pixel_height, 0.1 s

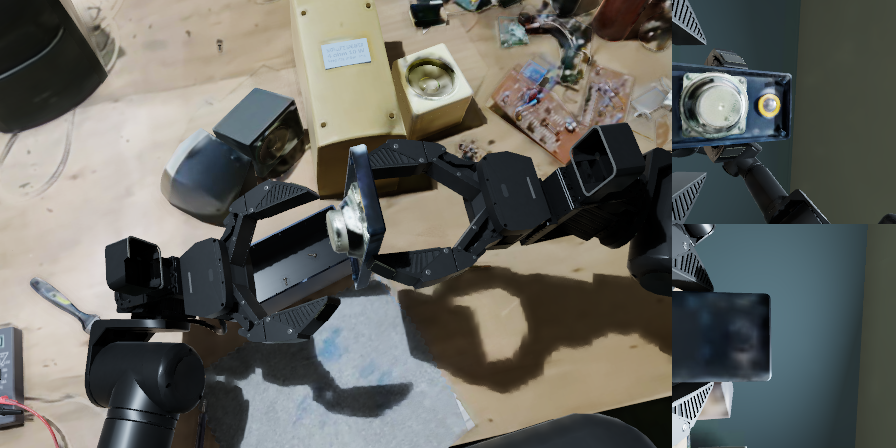R 21 508 196, -97 -17 -18, -19 0 98, 83. L 2 546 188, 87 -47 17, 19 0 -98, 108. Camera 813, 0 94 35, 100 0 0

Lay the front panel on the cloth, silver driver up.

R359217307501500500458 L347237266500500500500
